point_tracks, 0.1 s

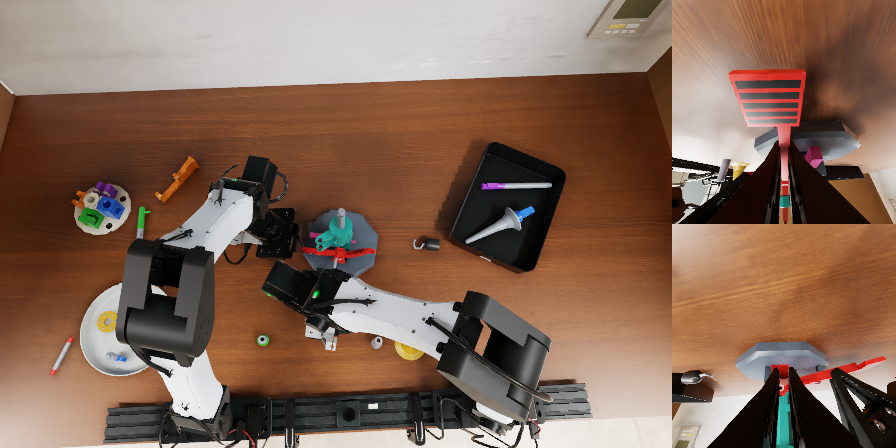R -8 112 866, 6 -10 99, -99 -16 5, 11. L -78 50 908, 45 39 80, 18 -92 35, 8. Camera 903, 0 -37 -93
0: (326.8, 296.5, 0.747)
1: (339.7, 282.0, 0.865)
2: (324.3, 279.5, 0.867)
10: (265.2, 225.6, 0.812)
11: (299.9, 241.8, 0.913)
12: (297.0, 254.6, 0.903)

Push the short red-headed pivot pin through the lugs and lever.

0: (328.4, 296.9, 0.745)
1: (338.9, 281.3, 0.863)
2: (328.9, 279.6, 0.864)
10: (265.3, 225.7, 0.812)
11: (299.5, 243.7, 0.912)
12: (297.5, 252.7, 0.905)
